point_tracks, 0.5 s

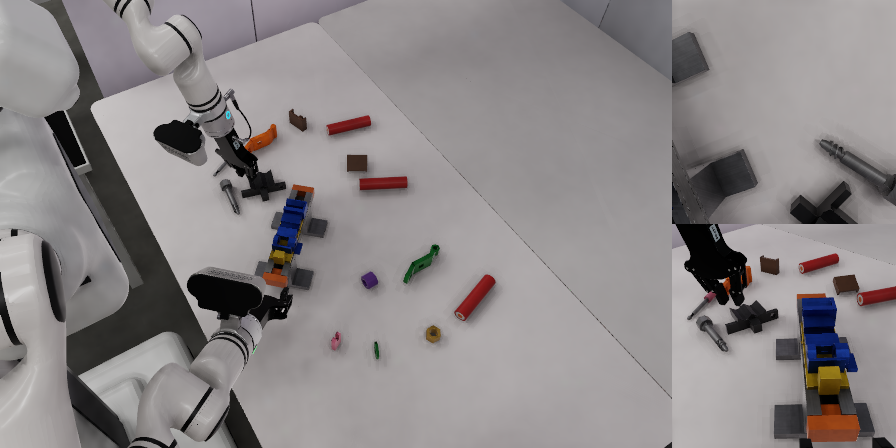R -110 111 966, 16 -28 95, 98 18 -11, 46. L -175 -99 1142, 21 53 82, -81 -38 45, 22. Camera 935, 0 -57 -82
0: (247.2, 323.6, 0.852)
1: (250.1, 287.5, 0.970)
2: (288.8, 295.3, 0.962)
10: (223.6, 133.0, 1.043)
11: (238.4, 169.6, 1.152)
12: (254.4, 177.1, 1.133)

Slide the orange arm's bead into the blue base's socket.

0: (246.5, 324.1, 0.852)
1: (249.7, 288.0, 0.969)
2: (287.7, 295.7, 0.962)
10: (225.7, 107.3, 1.065)
11: (245.5, 138.9, 1.179)
12: (258.4, 149.2, 1.157)
